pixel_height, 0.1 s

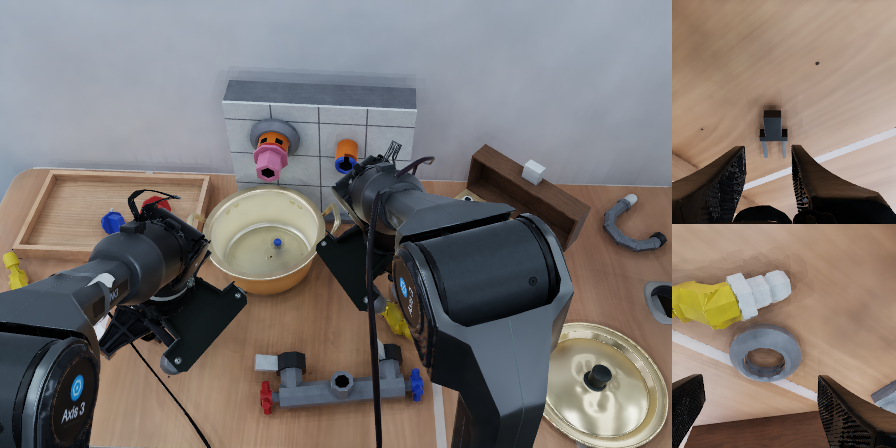R 103 659 461, 31 94 17, -50 1 87, 77. L -228 645 387, -32 92 21, -54 0 -84, 33. Camera 702, 0 77 64, 100 0 0

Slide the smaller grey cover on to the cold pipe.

R412283023501500501501 L153317057500500500499
